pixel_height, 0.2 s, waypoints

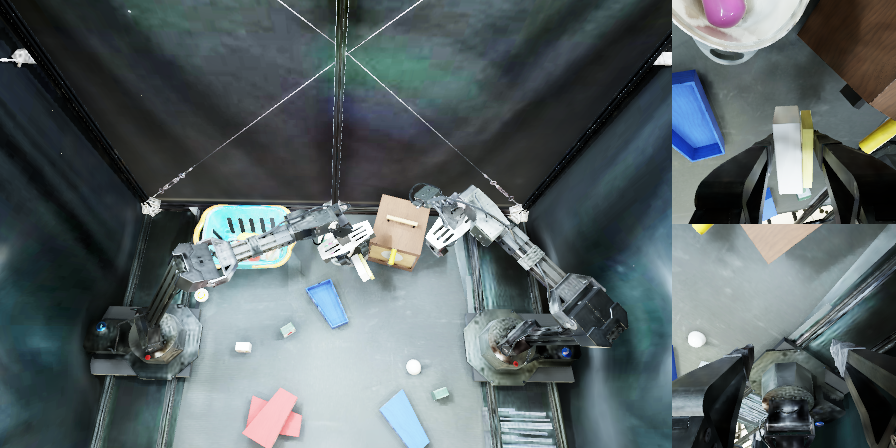R 294 998 426, 2 100 -3, 75 0 66, 61. L 81 1121 428, 36 93 -7, 86 -31 40, 30. Camera 1252, 1 90 43, 100 -2 0

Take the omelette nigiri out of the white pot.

R446245253500500500501 L365269154497509485489
